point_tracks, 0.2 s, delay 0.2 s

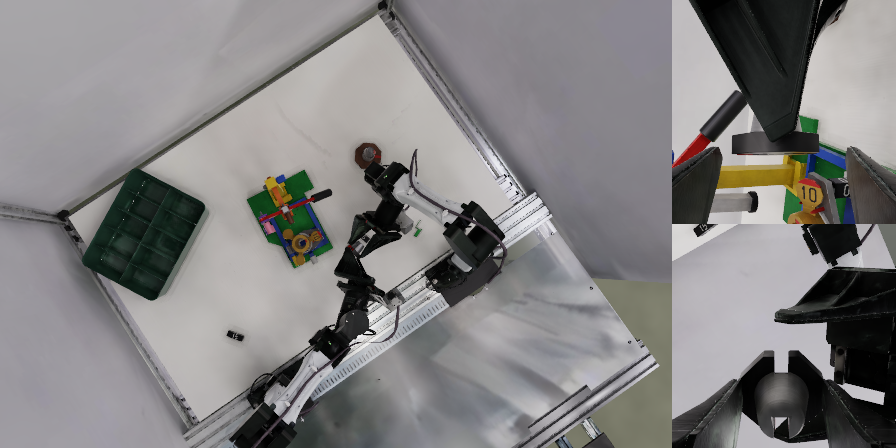R 57 61 1252, -45 82 37, 63 58 -52, 46. L 48 88 1241, 31 -89 34, 33 44 84, 68. Camera 1425, 0 -8 -100
0: (380.9, 209.0, 1.208)
1: (350.1, 240.1, 1.269)
2: (366.9, 255.7, 1.234)
10: (340.6, 303.3, 1.200)
11: (360.0, 265.0, 1.278)
12: (349.5, 251.8, 1.204)

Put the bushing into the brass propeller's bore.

0: (380.8, 208.8, 1.207)
1: (355.7, 245.3, 1.257)
2: (360.8, 250.0, 1.246)
10: (340.2, 301.5, 1.198)
11: (359.9, 263.0, 1.275)
12: (349.5, 250.1, 1.201)
